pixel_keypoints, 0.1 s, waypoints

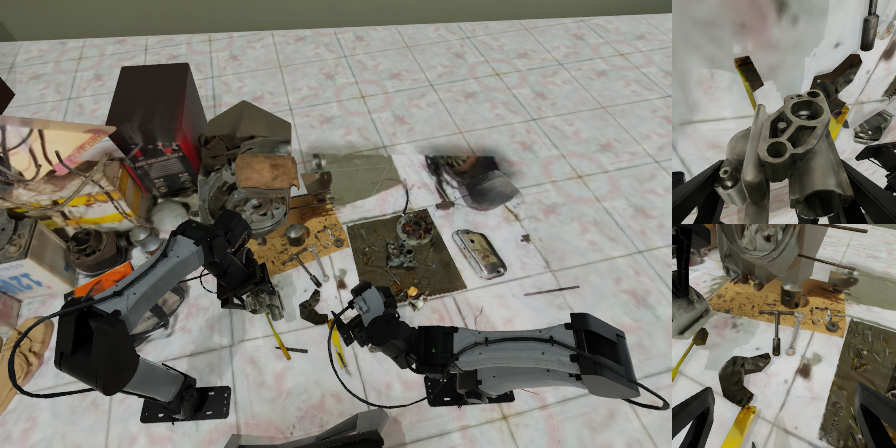R 37 179 829, -54 -38 75, 78 -56 28, 97. L -185 175 862, 41 63 65, 87 -48 -9, 74. Camera 929, -2 -57 -82

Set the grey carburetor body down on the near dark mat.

R550664500495642499536592501 L422550502457582516438600503
